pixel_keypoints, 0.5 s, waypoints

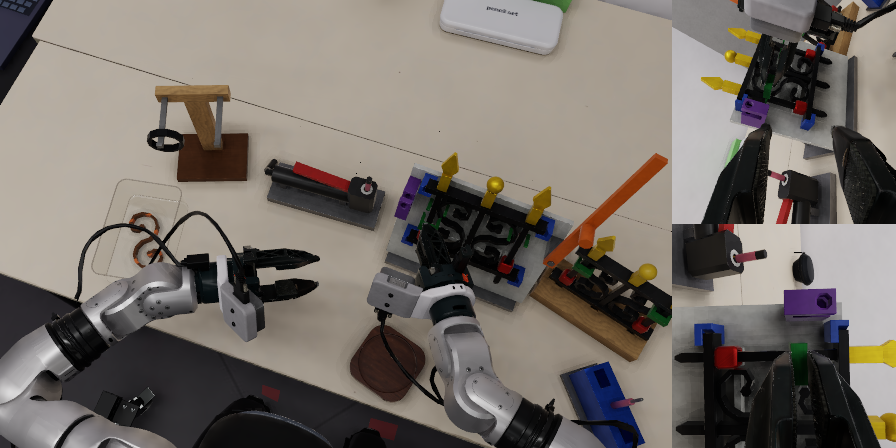R 114 13 803, -17 -76 62, 15 -64 -75, 9. L -33 59 778, 98 -9 17, -2 82 57, 36. Camera 922, 0 -36 -93

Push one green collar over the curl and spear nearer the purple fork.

R620631496591516490595501499 L374587500473600502473543499
